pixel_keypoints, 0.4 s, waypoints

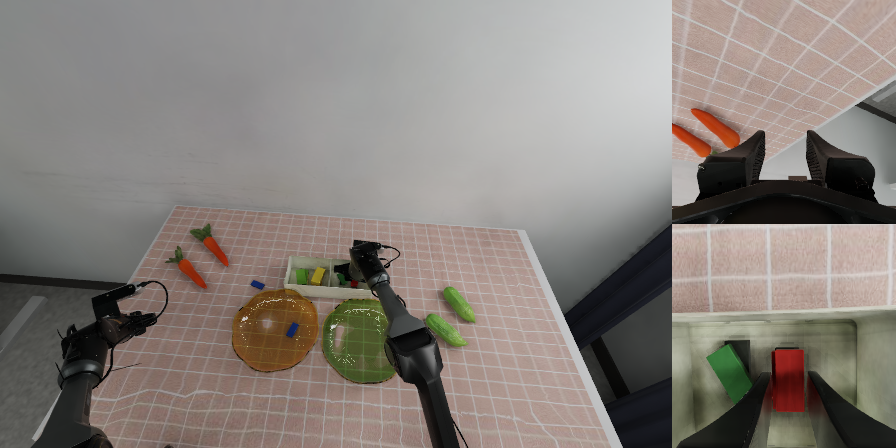R 63 174 1027, -4 43 90, 100 10 0, 23. L -509 252 788, -27 18 95, -90 31 -32, 36. Camera 903, 3 -68 -73

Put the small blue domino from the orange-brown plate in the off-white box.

R523561494511577495527579495 L278661500283659499311643502
